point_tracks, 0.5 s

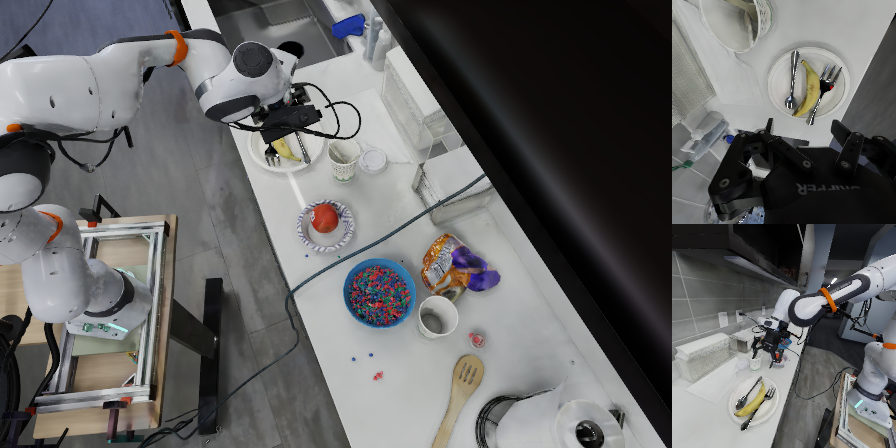R -133 -286 1119, 6 3 100, -92 39 4, 89. Camera 1067, -1 -44 -90
0: (275.6, 99.2, 0.999)
1: (303.9, 105.8, 1.117)
2: (265.5, 122.4, 1.121)

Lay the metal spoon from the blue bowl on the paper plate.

0: (272.9, 102.5, 0.998)
1: (301.3, 110.0, 1.116)
2: (262.7, 125.5, 1.119)
